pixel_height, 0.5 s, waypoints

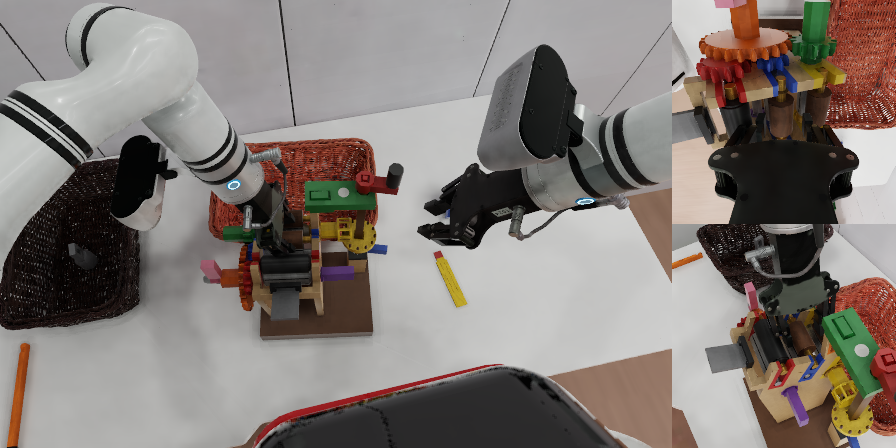R 111 452 235, -51 85 17, 31 0 95, 25. L -69 557 269, 26 97 1, -4 0 100, 38. Camera 792, 0 89 45, 100 0 0

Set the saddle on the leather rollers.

R436219339500500500501 L273219274500500500501
